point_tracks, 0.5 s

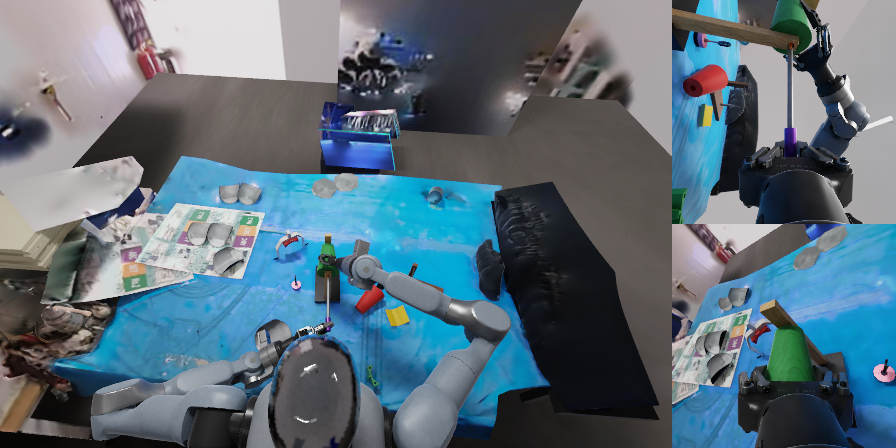R -35 142 1191, -45 1 89, 85 31 43, 72. L -18 339 1024, 89 -44 11, -21 -61 -77, 19. Camera 1242, 3 -62 -79
0: (341.3, 263.5, 1.084)
1: (316.7, 257.1, 1.171)
2: (337.0, 263.2, 1.210)
10: (298.3, 341.7, 1.012)
11: (329.3, 322.6, 1.009)
12: (331.8, 326.7, 1.040)

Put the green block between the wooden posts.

0: (341.3, 263.5, 1.084)
1: (318.7, 257.6, 1.175)
2: (335.1, 262.6, 1.207)
10: (298.8, 335.3, 1.025)
11: (329.7, 317.1, 1.028)
12: (331.4, 319.9, 1.048)
